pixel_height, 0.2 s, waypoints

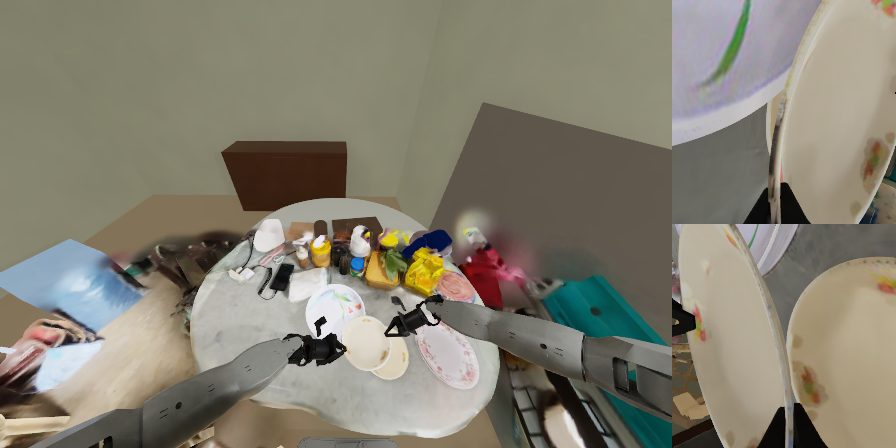R 197 781 280, -77 61 -18, 60 79 14, 4. L 28 789 229, 76 62 17, 61 -78 14, 4. Base. Camera 880, 0 64 77, 100 0 0

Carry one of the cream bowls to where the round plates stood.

R380333096499502501496 L335348089499502501496 B500500500
